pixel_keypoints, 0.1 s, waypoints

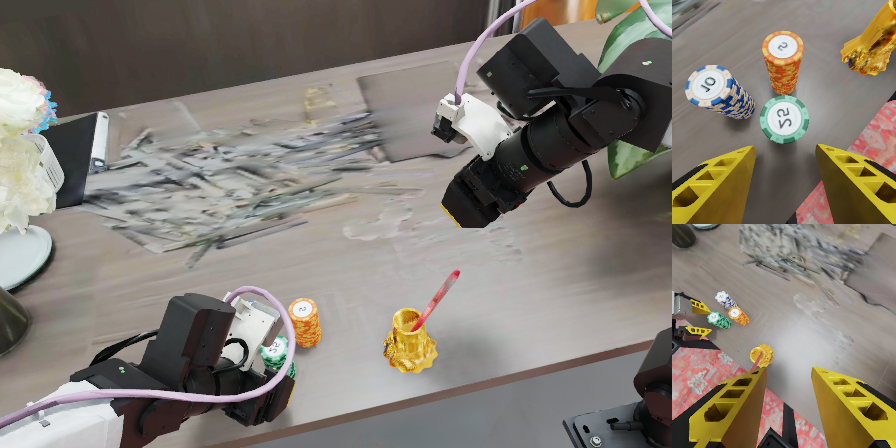R 154 -32 666, -38 32 87, 66 -57 49, 45. L -98 197 746, 40 13 91, 85 31 -42, 59. Camera 701, -9 -71 -70

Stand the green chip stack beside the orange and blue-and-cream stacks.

R699395501614484499646436503 L352728441438745447385702452
